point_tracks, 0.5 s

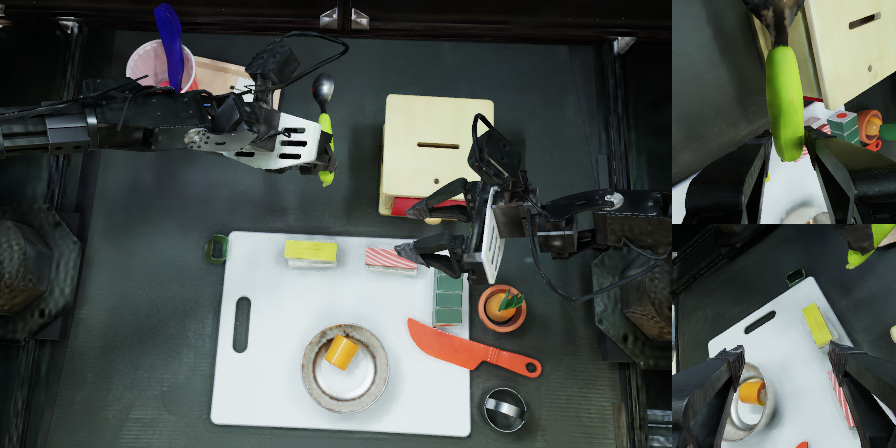R 87 8 740, -89 5 45, 30 -67 68, 55. L -17 -78 821, 62 11 78, 77 10 -63, 21. Camera 924, 0 -25 -97
0: (512.9, 226.3, 0.686)
1: (402.1, 253.3, 0.714)
2: (416.3, 210.5, 0.765)
10: (257.2, 145.7, 0.728)
11: (334.7, 165.0, 0.809)
12: (311.3, 163.8, 0.834)

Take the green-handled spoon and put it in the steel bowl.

0: (489.9, 191.7, 0.679)
1: (376.8, 216.2, 0.686)
2: (387.2, 184.3, 0.745)
10: (227.4, 211.9, 0.696)
11: (325.2, 223.8, 0.748)
12: (318.5, 216.4, 0.763)
